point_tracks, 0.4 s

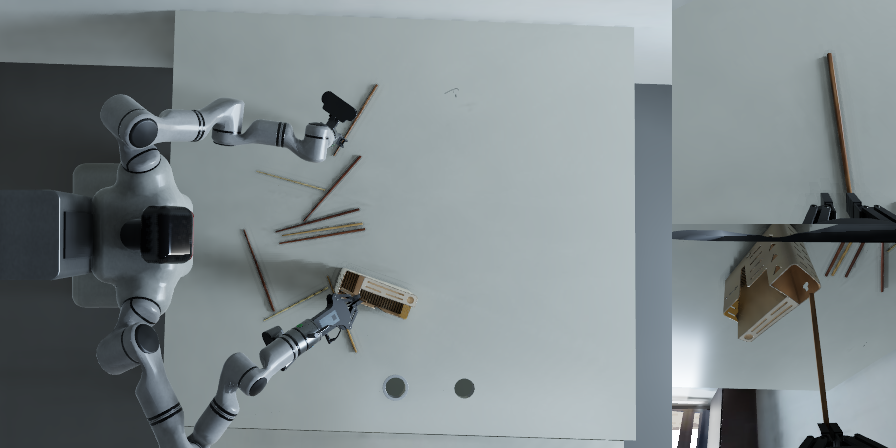R 47 175 1608, 70 -41 59, -43 -90 -11, 4. L -3 -252 1949, 14 -17 98, 82 58 -2, 18. Camera 1999, 4 -1 -100
0: (319.4, 325.7, 1.538)
1: (358.7, 304.6, 1.610)
2: (354.3, 295.3, 1.607)
10: (328.5, 136.0, 1.832)
11: (340.5, 138.0, 1.949)
12: (329.3, 130.2, 1.950)

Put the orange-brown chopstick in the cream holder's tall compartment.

0: (323.1, 318.9, 1.567)
1: (362.9, 293.3, 1.625)
2: (357.9, 286.3, 1.626)
10: (334.0, 145.1, 1.851)
11: (348.2, 142.6, 1.964)
12: (336.8, 135.8, 1.966)
